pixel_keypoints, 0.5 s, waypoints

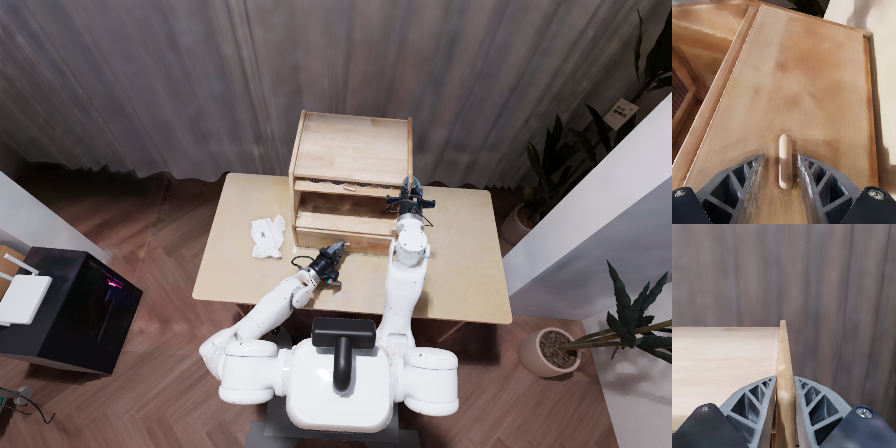R 238 -137 1122, 10 -83 55, 100 9 -4, 13. L 23 84 1336, 68 -61 39, 15 65 75, 23. Camera 1286, 1 -50 -87

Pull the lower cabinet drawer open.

R575481500571436500577437500 L485563502507534495506530508
